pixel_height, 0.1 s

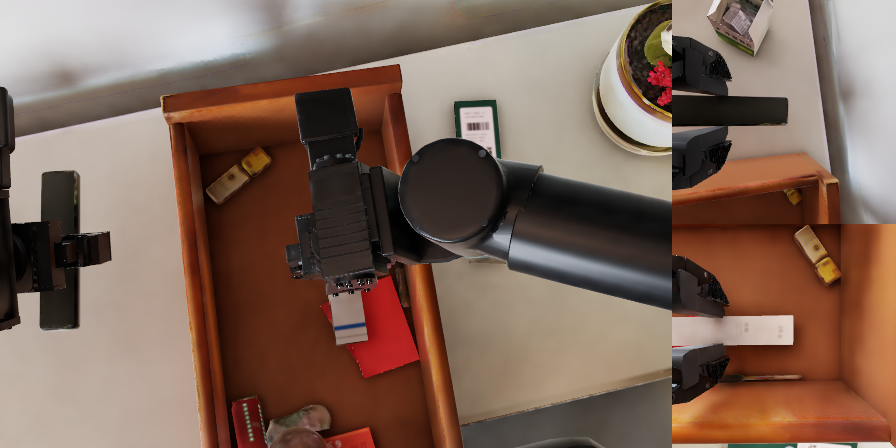R 4 917 204, -2 99 10, 99 0 14, 28. L -258 811 192, -2 96 28, 100 0 7, 34. Camera 976, 0 97 26, 100 0 0

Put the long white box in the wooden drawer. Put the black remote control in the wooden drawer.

R341267045500500500514 L058250164500500500488
